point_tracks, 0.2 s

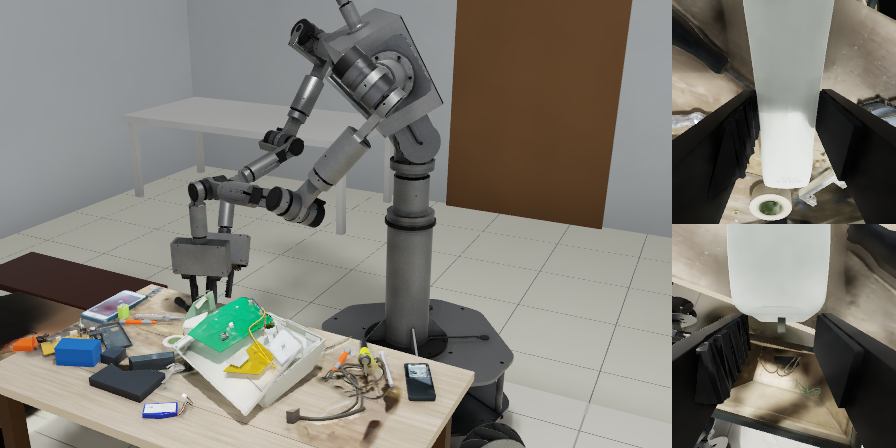R -324 188 2008, -7 99 -16, -99 -5 14, 46. L -340 196 1886, 0 93 37, 99 5 -14, 40. Base. Head 31 65. Camera 885, 0 -94 -34
0: (222.8, 249.2, 2.026)
1: (230.2, 293.1, 2.003)
2: (207.1, 291.6, 2.012)
10: (201.3, 257.2, 1.842)
11: (215.7, 300.3, 1.882)
12: (193.5, 298.8, 1.890)
base: (0.000, 0.000, 0.000)
head: (0.536, 1.137)

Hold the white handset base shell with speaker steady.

0: (222.8, 249.2, 2.026)
1: (229.4, 293.1, 2.004)
2: (207.8, 291.6, 2.012)
10: (201.2, 257.2, 1.842)
11: (218.2, 300.5, 1.881)
12: (190.9, 298.7, 1.891)
head: (0.535, 1.134)
